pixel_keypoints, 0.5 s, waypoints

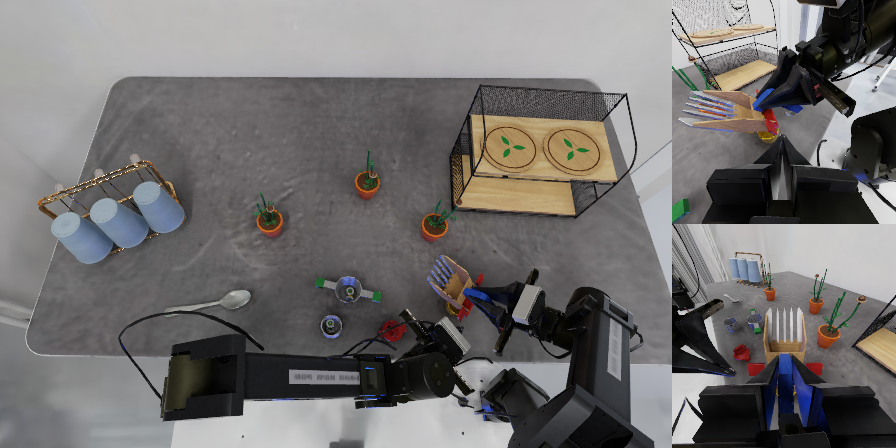R 268 137 770, -76 -28 59, 55 -76 35, 14. L 226 200 752, 71 -28 65, 59 74 -32, 0. Camera 887, -1 -41 -91

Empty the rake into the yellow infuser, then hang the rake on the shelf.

R699648524632615525637603519 L590700536
